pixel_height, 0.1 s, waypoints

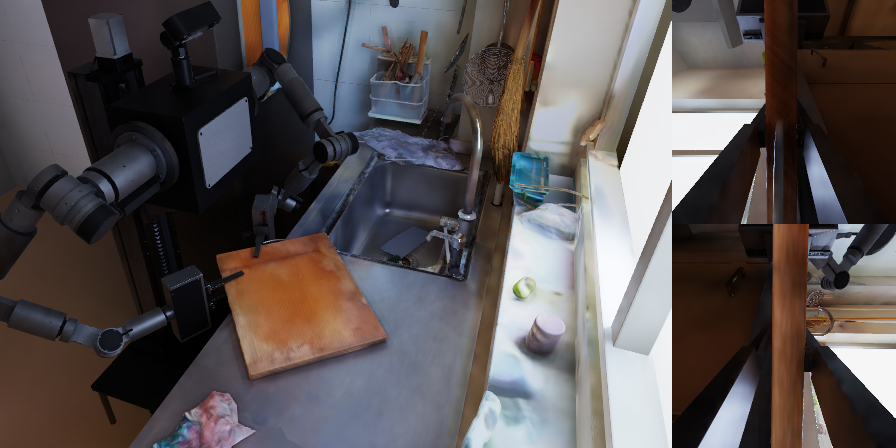R -231 814 956, 76 1 65, 1 -100 1, 21. L -198 812 1036, -2 1 -100, 0 100 1, 17. Camera 822, 0 56 83, 100 0 0

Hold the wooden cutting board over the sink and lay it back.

R239279009500499501479 L257258010500500501483
